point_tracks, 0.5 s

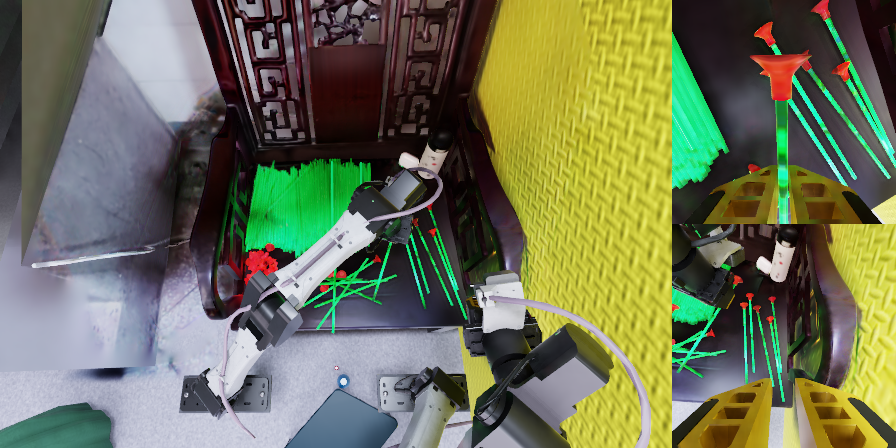R 245 124 569, 10 -49 87, 96 -18 -21, 14. L 140 15 837, 31 17 94, 90 25 -35, 4. Camera 906, -2 -36 -93
0: (511.1, 360.7, 0.464)
1: (475.3, 301.2, 0.572)
2: (497.0, 298.4, 0.565)
10: (385.4, 221.2, 0.725)
11: (399.1, 231.6, 0.833)
12: (389.4, 229.0, 0.841)

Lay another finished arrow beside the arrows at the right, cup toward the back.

0: (511.2, 360.8, 0.464)
1: (475.5, 301.2, 0.572)
2: (496.7, 298.4, 0.565)
10: (388.5, 218.5, 0.783)
11: (402.9, 227.3, 0.890)
12: (395.3, 229.0, 0.896)
